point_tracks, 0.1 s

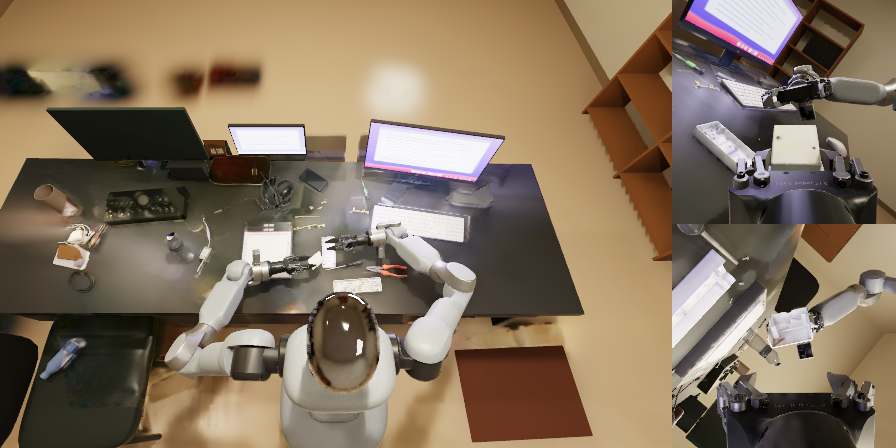R -38 90 1376, -98 16 -9, 13 25 -96, 85. L -98 155 1384, 95 -14 27, 30 41 -86, 60. Camera 1413, 2 -46 -89
0: (355.0, 240.9, 1.387)
1: (325.5, 242.0, 1.427)
2: (328.0, 249.8, 1.326)
10: (283.9, 266.2, 1.352)
11: (314.9, 266.3, 1.350)
12: (310.3, 256.5, 1.418)

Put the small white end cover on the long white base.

0: (360.8, 239.6, 1.357)
1: (331.0, 238.1, 1.403)
2: (332.2, 246.2, 1.300)
10: (288.7, 268.9, 1.343)
11: (319.5, 270.4, 1.354)
12: (315.3, 260.6, 1.407)
